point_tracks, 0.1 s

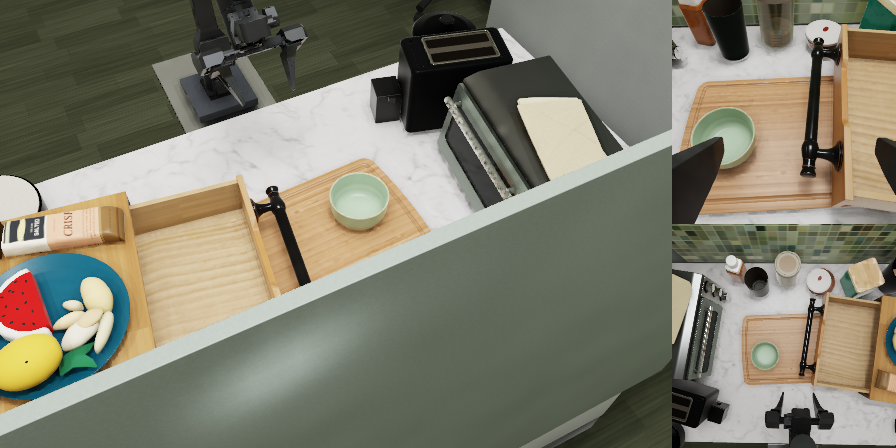R -117 -225 1160, 34 94 10, -90 35 -26, 86. Camera 1086, 0 -60 -80
0: (242.0, 23.3, 1.148)
1: (295.5, 82.1, 1.174)
2: (237.7, 101.1, 1.146)

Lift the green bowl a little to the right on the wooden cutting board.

0: (244.0, 24.9, 1.148)
1: (297.5, 83.7, 1.174)
2: (239.8, 102.8, 1.147)
